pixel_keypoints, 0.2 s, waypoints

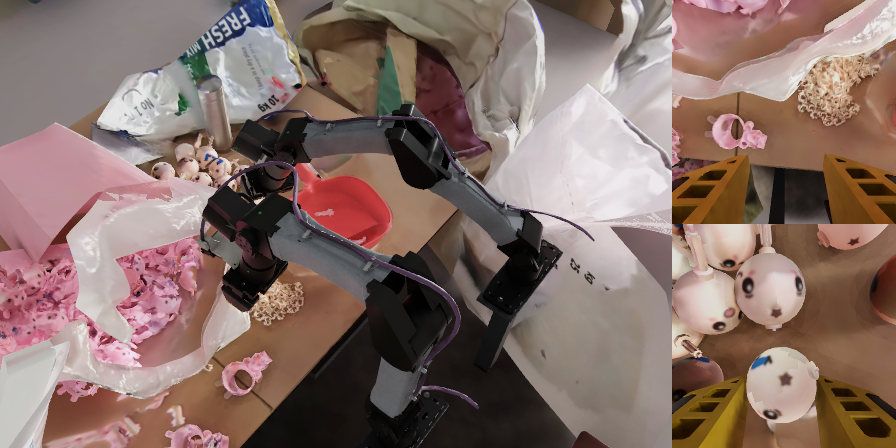R -166 -73 1432, -35 31 88, 86 -27 43, 43. L -146 111 1117, -21 47 85, 55 -67 51, 48. Camera 1137, 0 -60 -80

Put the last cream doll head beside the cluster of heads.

R440420502422452509429449496 L424551500429573501403619499
